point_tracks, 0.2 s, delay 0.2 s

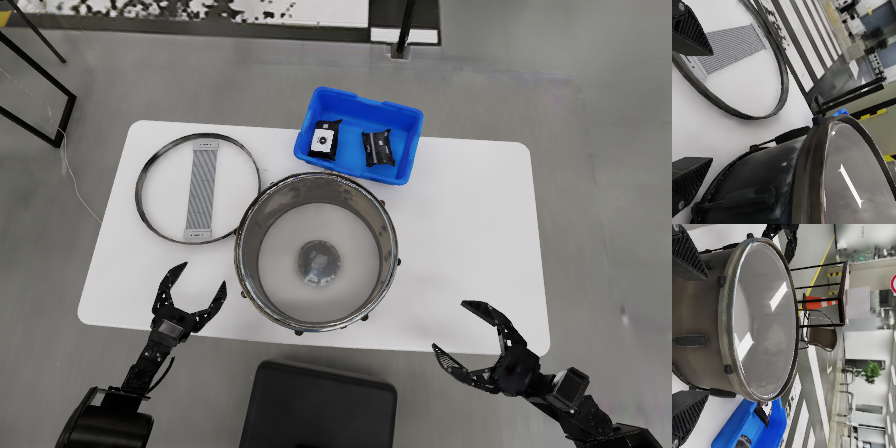R 202 181 614, -75 -51 42, 64 -74 22, 92. L -303 111 763, 26 -73 63, 83 50 23, 88. Camera 861, 0 -28 -96
0: (505.0, 364.6, 0.563)
1: (426.2, 344.7, 0.601)
2: (459.8, 296.6, 0.626)
10: (177.3, 318.1, 0.688)
11: (227.6, 281.9, 0.776)
12: (184.7, 260.3, 0.751)

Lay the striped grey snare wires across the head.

0: (505.0, 364.6, 0.563)
1: (426.2, 344.8, 0.601)
2: (459.8, 296.6, 0.626)
10: (177.3, 283.8, 0.710)
11: (223.0, 252.6, 0.807)
12: (179.6, 239.6, 0.797)
